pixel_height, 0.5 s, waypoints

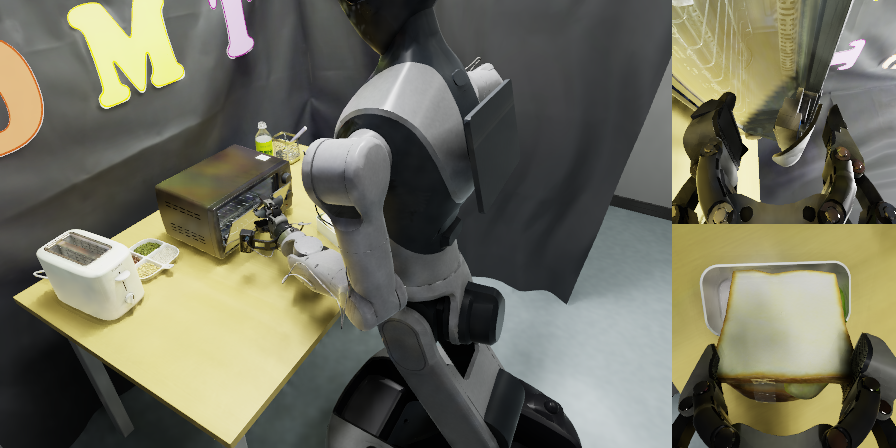R 36 788 1177, -55 80 -22, -53 -13 83, 108. L -221 730 1099, -58 -10 81, 10 -99 -5, 71. Camera 872, 0 58 81, 100 0 0

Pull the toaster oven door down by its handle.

R349210085500500500493 L267218117478499466502
